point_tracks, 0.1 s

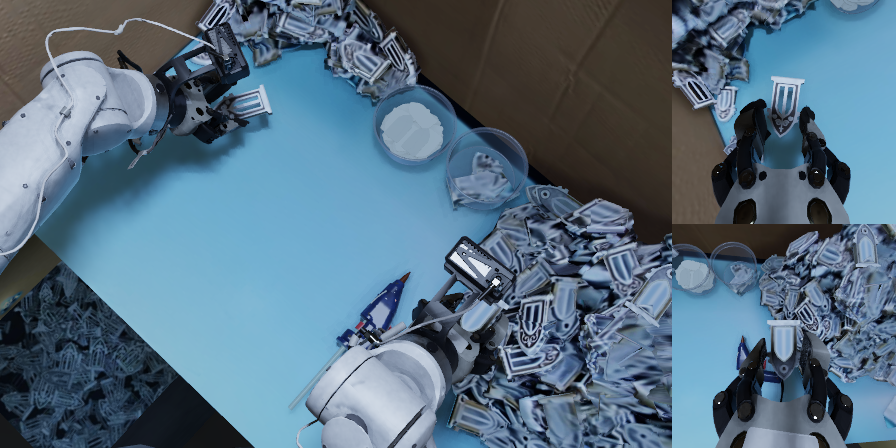R 163 106 874, 54 -27 80, 74 60 -30, 48. L -147 -163 1051, 56 -11 82, 44 88 -18, 43. Camera 1022, 0 -30 -95
0: (430.8, 357.6, 0.779)
1: (452.9, 296.8, 0.884)
2: (499.4, 333.8, 0.864)
10: (166.8, 106.2, 0.953)
11: (240.2, 126.9, 1.046)
12: (221.7, 88.3, 1.057)

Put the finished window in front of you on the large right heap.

0: (461.5, 359.5, 0.769)
1: (500.1, 312.0, 0.866)
2: (516.6, 327.0, 0.858)
10: (166.9, 106.5, 0.953)
11: (233.9, 113.8, 1.050)
12: (228.1, 101.6, 1.053)
